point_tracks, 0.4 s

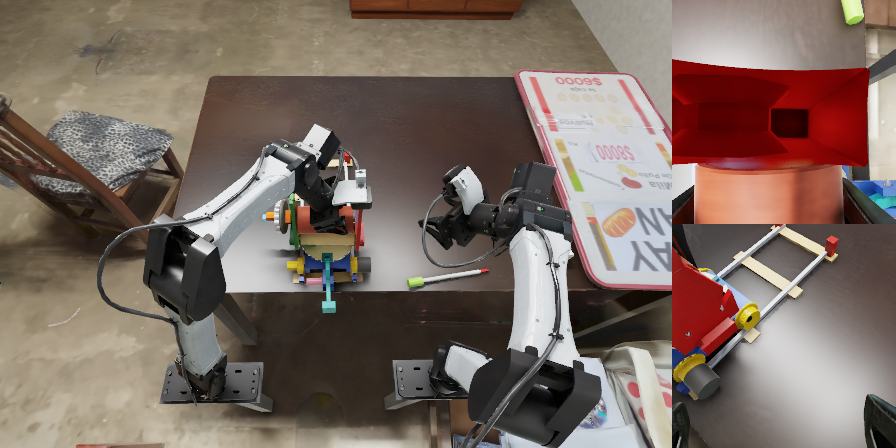R 209 -25 723, -57 -16 81, 71 -60 38, 85. L 15 -13 792, 47 43 77, 3 87 -50, 61. Camera 843, 2 -51 -86
0: (491.3, 220.6, 0.626)
1: (421.7, 227.1, 0.703)
2: (452.3, 197.2, 0.743)
10: (314.9, 191.9, 0.699)
11: (343.3, 234.3, 0.772)
12: (341.8, 203.3, 0.812)

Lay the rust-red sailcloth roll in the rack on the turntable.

0: (491.3, 220.7, 0.626)
1: (421.6, 227.3, 0.703)
2: (452.5, 197.1, 0.743)
10: (315.8, 190.3, 0.704)
11: (344.7, 224.6, 0.784)
12: (344.1, 209.4, 0.805)
